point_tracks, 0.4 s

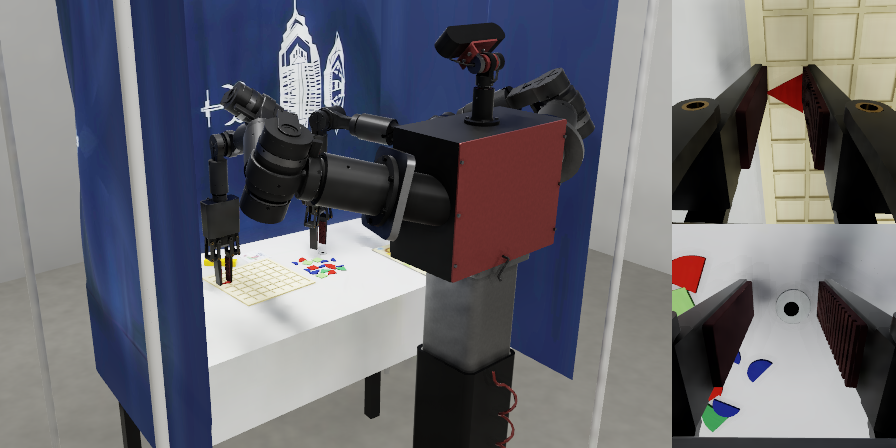R -52 52 2229, -2 94 35, 50 -29 81, 39. L -296 142 2016, 0 94 34, 78 -21 59, 21. Camera 850, 0 -94 -34
0: (318.6, 202.9, 2.187)
1: (313.0, 245.0, 2.205)
2: (323.5, 238.7, 2.252)
10: (221.7, 235.2, 1.975)
11: (230.7, 275.6, 2.029)
12: (217.1, 279.6, 2.004)

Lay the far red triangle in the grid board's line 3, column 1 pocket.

0: (318.5, 202.8, 2.187)
1: (312.8, 244.9, 2.205)
2: (323.4, 238.6, 2.253)
10: (221.9, 236.5, 1.978)
11: (230.3, 277.0, 2.030)
12: (217.7, 280.7, 2.007)
